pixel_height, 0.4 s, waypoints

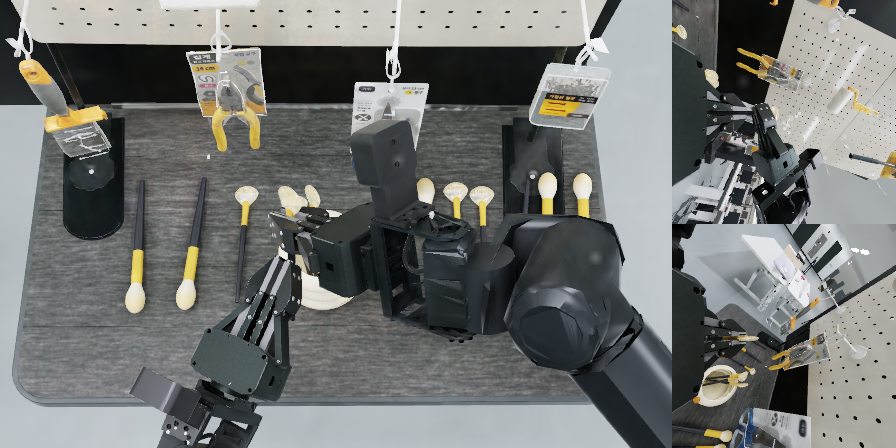R -46 853 360, -69 55 47, 71 39 59, 7. L -54 888 320, 41 -23 88, 83 -30 -46, 7. Camera 1143, 0 92 39, 100 0 0

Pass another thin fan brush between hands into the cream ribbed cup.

R292223288506503499493 L260300248500500500512
